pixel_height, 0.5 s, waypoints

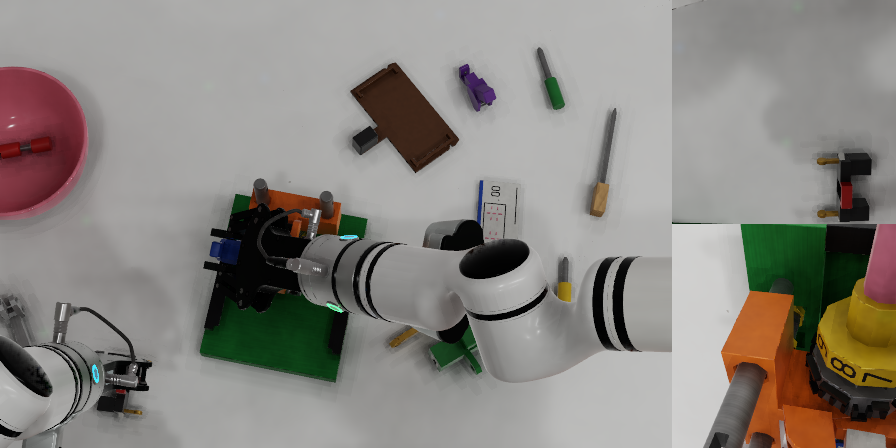R -100 945 273, -66 69 31, -20 24 -95, 25. L -195 966 177, 4 97 26, -99 0 13, 23. Camera 1035, 0 95 30, 100 0 0

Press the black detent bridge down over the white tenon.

R222252090500500500501 L116386041500500500499
